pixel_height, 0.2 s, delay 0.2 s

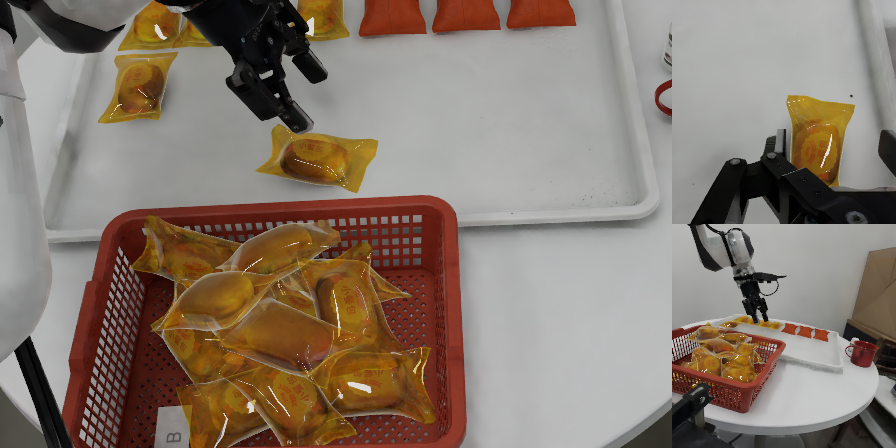R -113 748 790, 48 87 -11, -18 -3 -98, 73. Camera 855, -9 76 64, 99 12 0

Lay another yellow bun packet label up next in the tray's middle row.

R310118095512491573501
